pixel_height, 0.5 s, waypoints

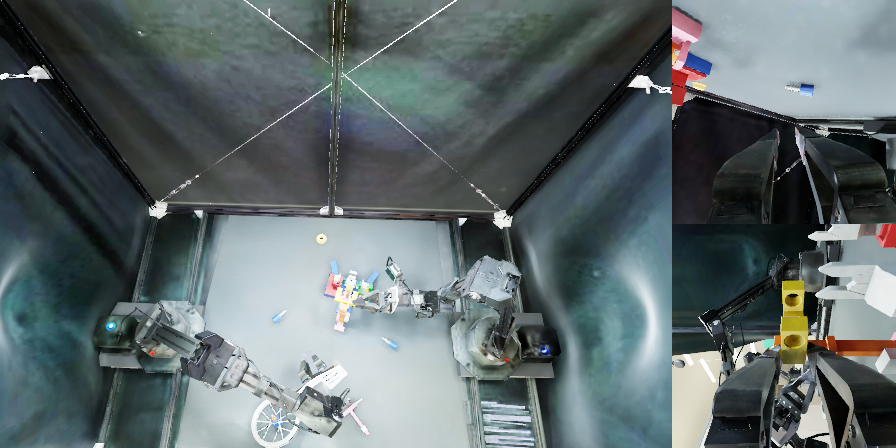R 83 1124 285, -100 -5 -1, -5 100 0, 17. L -46 1167 149, -29 61 73, -81 25 -53, 13. Camera 1269, 2 90 43, 100 -3 0

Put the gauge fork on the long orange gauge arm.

R354307145500499500483 L308356101500500500501
